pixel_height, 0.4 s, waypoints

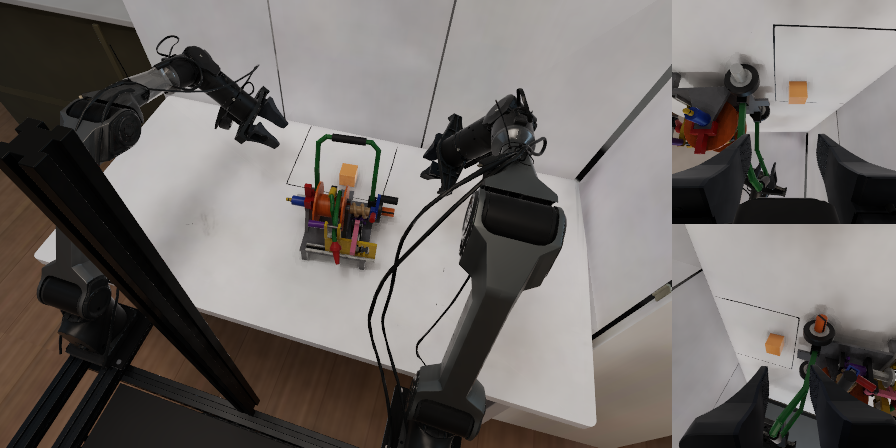R 190 619 578, -38 85 36, -21 30 -93, 37. L -132 643 702, 73 67 -15, 21 -1 98, 60. Camera 799, 0 82 57, 100 0 0

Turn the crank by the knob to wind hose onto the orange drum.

R410183172502499499501 L278134156500500500501
